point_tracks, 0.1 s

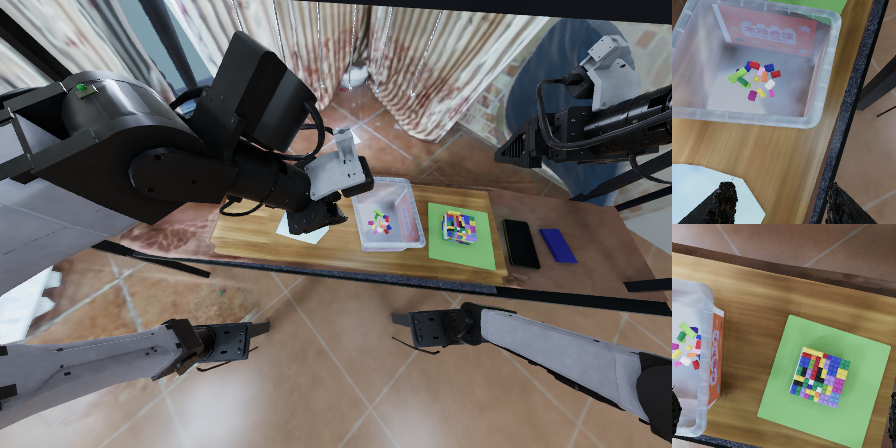R 328 -120 321, -7 -8 99, 100 -7 6, 94. L 2 -27 329, 59 17 79, 22 90 -37, 43. Camera 550, 2 -41 -91
0: (648.7, 121.1, 0.202)
1: (496.4, 155.3, 0.318)
2: (558.5, 152.1, 0.325)
10: (280.7, 185.4, 0.234)
11: (341.6, 224.7, 0.317)
12: (333.4, 193.2, 0.340)

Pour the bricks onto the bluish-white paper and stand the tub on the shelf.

10: (292.8, 185.1, 0.236)
11: (352.2, 227.1, 0.313)
12: (347.4, 194.6, 0.335)
